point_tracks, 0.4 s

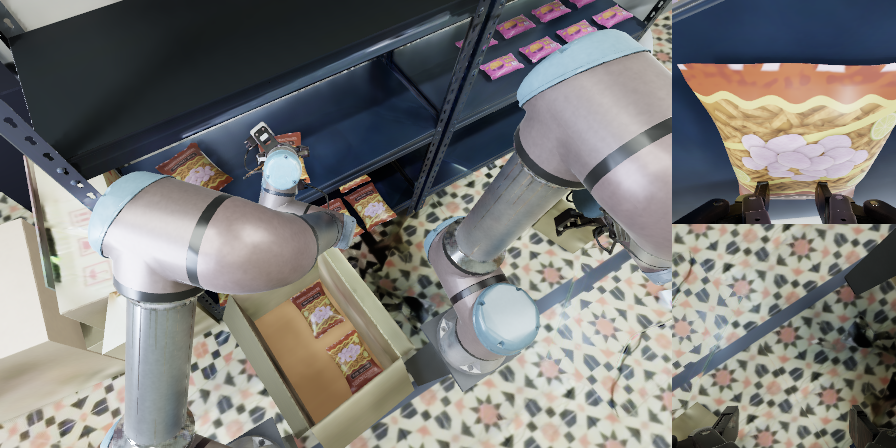R 605 23 981, 0 44 90, -100 -6 3, 87. L -149 -204 1084, -13 -31 94, -98 17 -8, 40. Camera 1481, 0 -45 -89
0: (604.9, 211.2, 0.873)
1: (597.0, 234.5, 0.979)
2: (553.9, 232.0, 0.982)
10: (282.9, 157.8, 0.972)
11: (272.2, 152.8, 1.082)
12: (293.4, 149.5, 1.087)

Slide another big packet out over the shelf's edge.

0: (604.8, 211.1, 0.873)
1: (596.9, 234.6, 0.979)
2: (553.8, 232.0, 0.983)
10: (301.7, 182.5, 0.941)
11: (289.1, 175.0, 1.052)
12: (311.0, 171.9, 1.057)
